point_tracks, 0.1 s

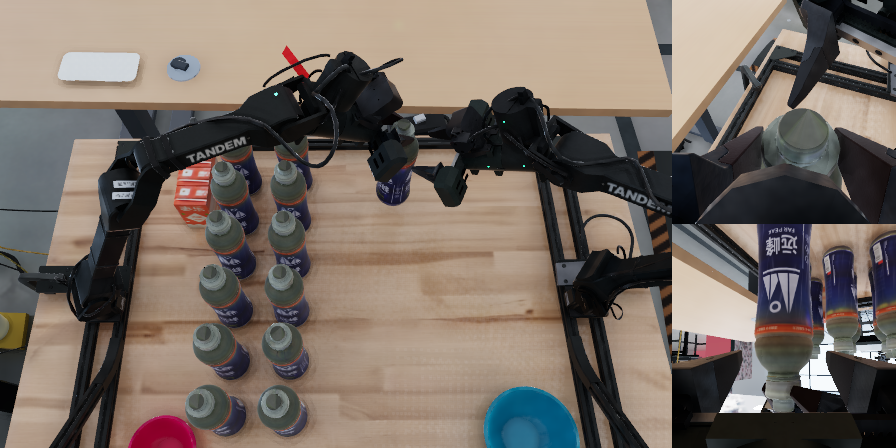R 157 -124 913, -77 -10 63, -42 82 -39, 76. L 112 -157 892, 79 0 61, 32 85 -42, 39. Camera 1018, -1 -42 -91
0: (493.4, 153.2, 0.837)
1: (436.6, 131.2, 0.932)
2: (416.7, 173.9, 0.895)
10: (346.7, 122.4, 0.819)
11: (409.0, 144.6, 0.880)
12: (396.1, 117.4, 0.904)

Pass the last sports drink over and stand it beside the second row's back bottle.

0: (493.2, 153.4, 0.839)
1: (436.9, 132.2, 0.935)
2: (417.0, 175.1, 0.897)
10: (346.7, 122.5, 0.819)
11: (404.7, 135.5, 0.888)
12: (400.3, 126.3, 0.896)
